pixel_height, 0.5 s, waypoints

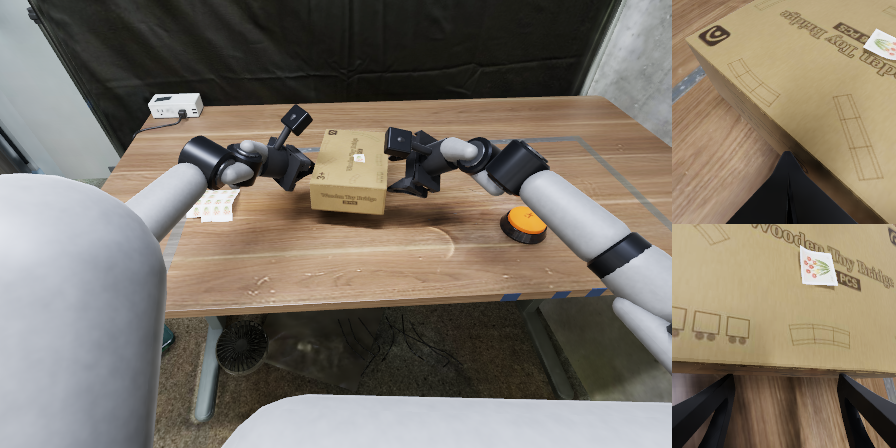R 116 418 540, -61 66 44, 11 -48 87, 66. L -50 421 563, 65 53 54, 62 3 -78, 0. Base. Camera 507, 0 72 69, 100 0 0

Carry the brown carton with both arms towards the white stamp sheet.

R371187085501500500499 L289180084501500500500 B500500500
